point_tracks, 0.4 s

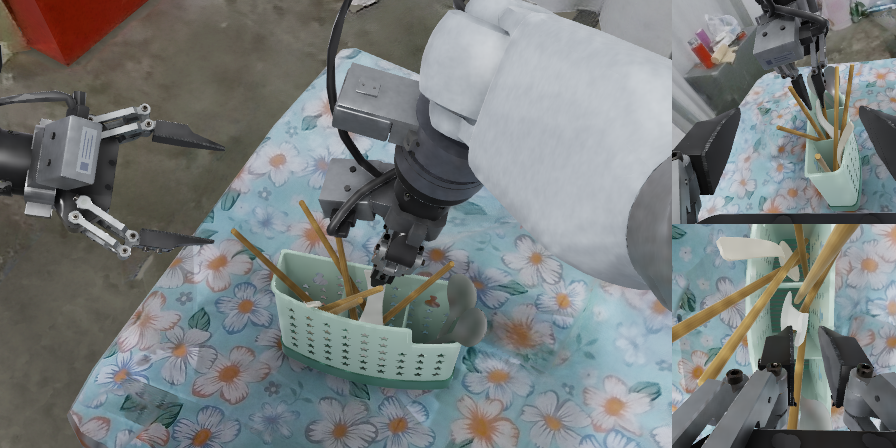R 41 46 801, -21 50 84, 25 -80 54, 19. L -103 -25 700, 95 15 28, -9 98 -20, 79. Camera 868, 0 -56 -83
0: (415.6, 207.3, 0.700)
1: (374.8, 290.0, 0.791)
2: (384.1, 255.8, 0.812)
10: (60.7, 170.2, 0.666)
11: (203.9, 252.7, 0.690)
12: (218.4, 136.6, 0.710)

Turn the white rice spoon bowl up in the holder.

0: (416.3, 203.5, 0.711)
1: (376.0, 285.6, 0.801)
2: (385.1, 251.6, 0.822)
10: (60.8, 170.0, 0.666)
11: (204.0, 252.3, 0.690)
12: (218.4, 136.7, 0.709)
